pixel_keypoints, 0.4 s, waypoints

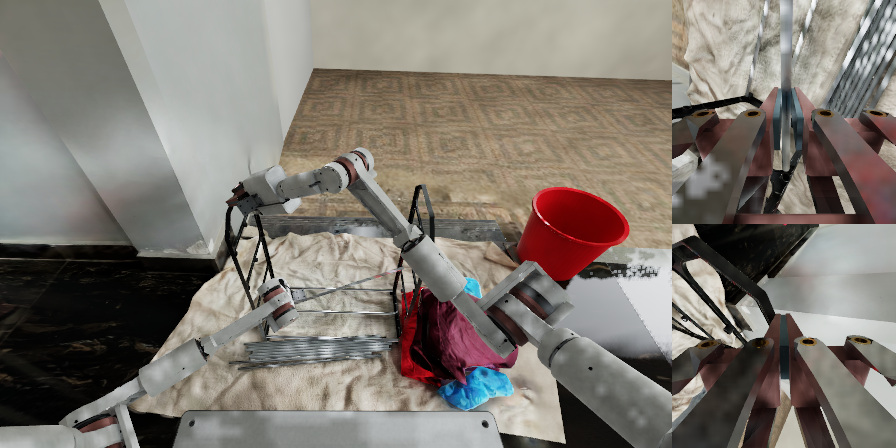R -229 -51 713, -71 6 70, -46 -80 -40, 0. L -134 238 952, 1 34 94, 31 89 -33, 8. Base. Camera 1029, 0 -71 -71

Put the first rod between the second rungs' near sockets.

R428456501402474503397463504 L447614498454625500453616497
